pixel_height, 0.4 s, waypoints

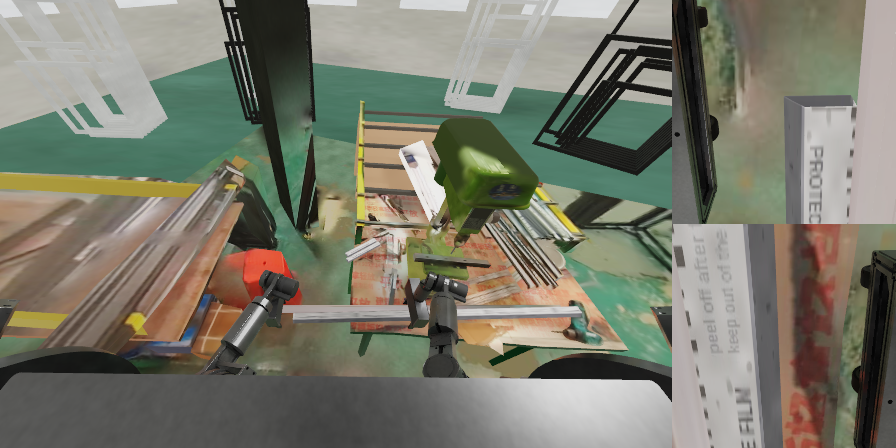R 321 980 381, 0 100 0, -1 0 -100, 96. L -224 981 382, 0 100 0, 1 0 100, 96. Base. Camera 1094, 1 73 68, 100 -1 0

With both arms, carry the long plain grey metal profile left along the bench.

R408314114500500500501 L281314113500500500500 B518509501
